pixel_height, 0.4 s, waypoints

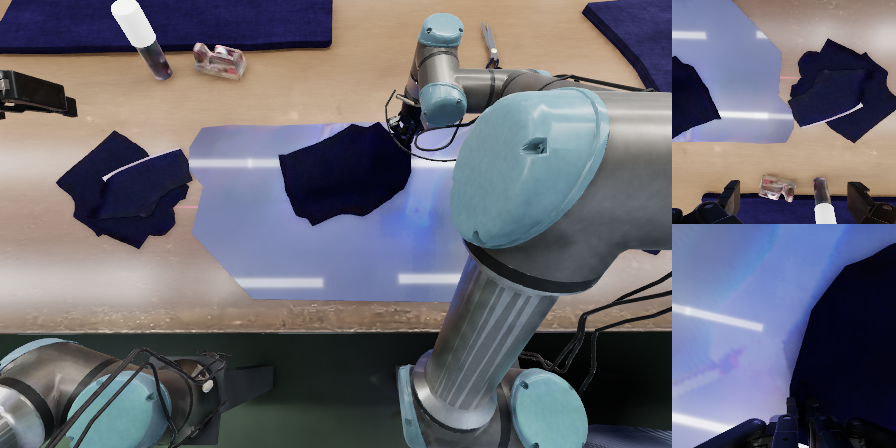R 193 724 539, 0 100 -1, -97 0 -23, 10. L -377 334 292, 1 87 50, -100 2 -2, 87. Camera 756, 0 93 38, 100 0 0

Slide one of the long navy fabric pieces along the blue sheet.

R434155022500543500490
